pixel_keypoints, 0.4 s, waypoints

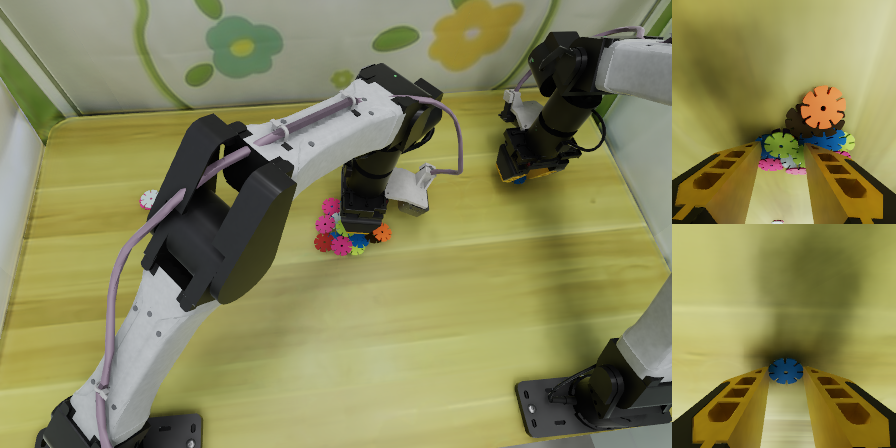R 313 -87 732, -5 46 89, 98 -13 12, 31. L 32 -22 686, -14 47 87, -1 88 -47, 42. Camera 621, 5 -44 -90

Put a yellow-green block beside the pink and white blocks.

R720349486666422487703415490 L537407481522491491522454480
